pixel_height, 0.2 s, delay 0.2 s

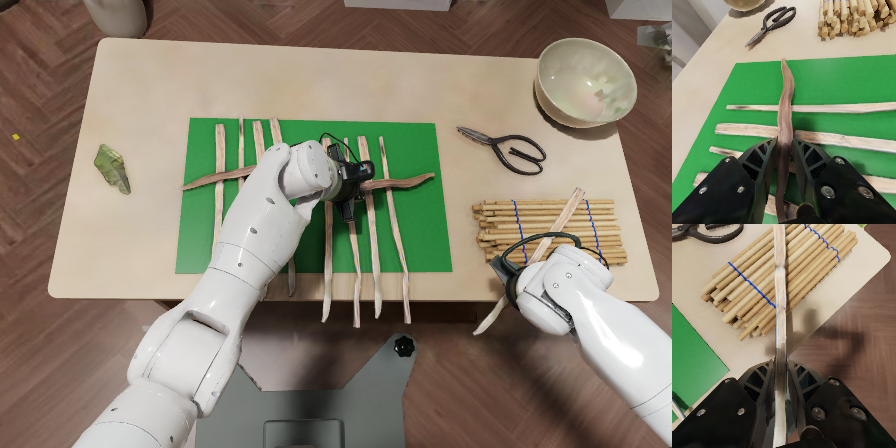R 396 817 197, 22 94 24, 75 -1 -66, 14. L 120 854 409, 53 79 30, 22 21 -95, 15. Camera 890, 8 93 36, 100 -8 0

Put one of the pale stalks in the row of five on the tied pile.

R525267073501547501486 L360187036500500500485
